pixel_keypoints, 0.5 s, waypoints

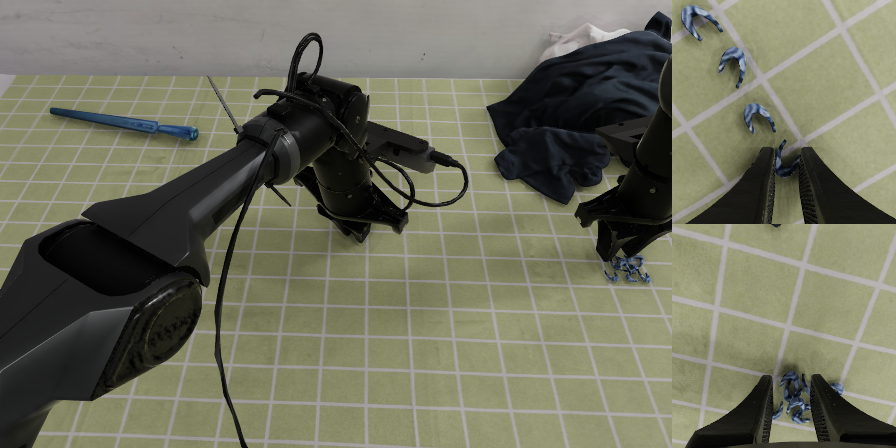R 331 26 658, 0 67 74, 98 -16 14, 24. L 26 5 697, 15 50 85, 82 41 -39, 12. Camera 525, -1 -68 -73

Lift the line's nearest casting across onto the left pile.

R833397470766517476805508477 L504396461527488472514478465
